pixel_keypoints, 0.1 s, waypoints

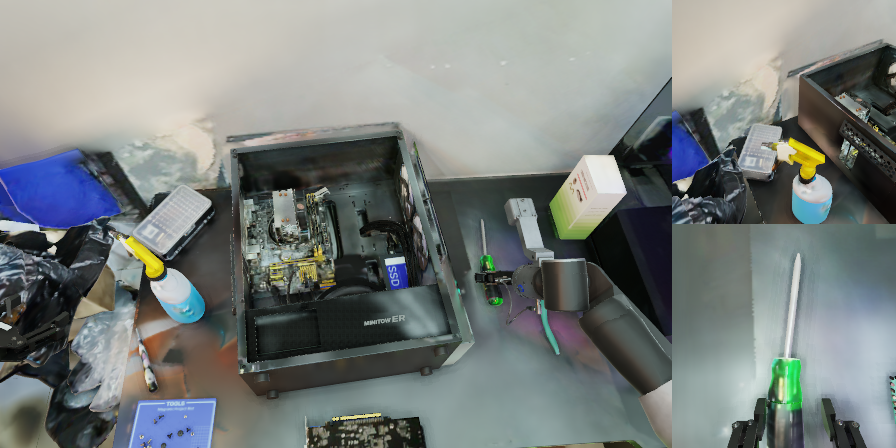R 322 107 926, -6 9 99, 100 0 6, 46. L -401 117 606, 28 -38 88, 94 31 -16, 70. Camera 878, 0 -50 -86

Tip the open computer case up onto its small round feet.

R687574480641573482677573483
